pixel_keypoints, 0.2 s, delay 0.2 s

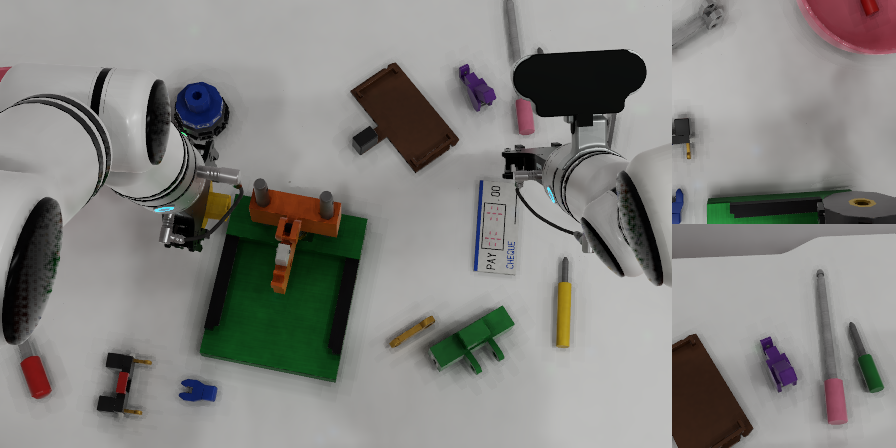R 190 -65 1049, -4 -19 98, 100 -6 3, 30. L -112 -17 941, 6 12 99, 16 -98 11, 44. Camera 1035, 0 -30 -95

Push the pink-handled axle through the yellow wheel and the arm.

R732423500678398500725394500 L395442453412482455412517458
